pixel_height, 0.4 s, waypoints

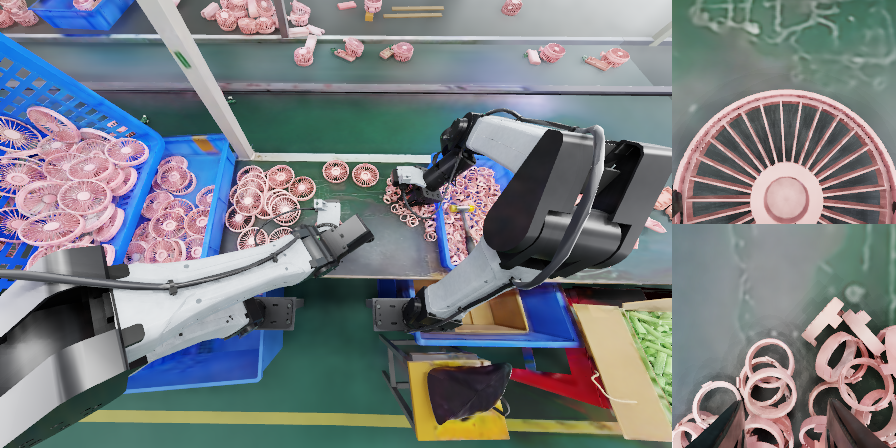R 212 506 266, -39 92 -10, -3 9 100, 38. L -20 521 169, -1 84 54, 100 0 2, 88. Camera 554, 0 94 35, 100 0 0

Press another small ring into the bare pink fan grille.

R406202048497501500501 L327233031499499500460
